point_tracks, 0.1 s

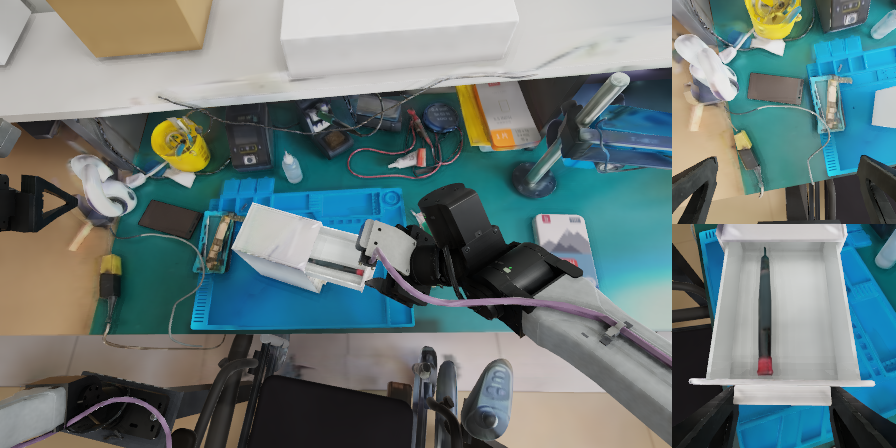R 67 69 556, -60 11 79, 29 -89 35, 55. L -416 -35 480, 18 -6 98, 98 12 -18, 90. Camera 698, -9 -39 -92
0: (439.3, 264.9, 0.461)
1: (371.3, 288.3, 0.543)
2: (382.9, 245.3, 0.569)
10: (-79.0, 197.9, 0.362)
11: (71.6, 203.1, 0.470)
12: (6.9, 195.1, 0.489)

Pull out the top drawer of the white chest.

0: (439.1, 264.5, 0.461)
1: (369.5, 294.7, 0.539)
2: (384.5, 239.6, 0.573)
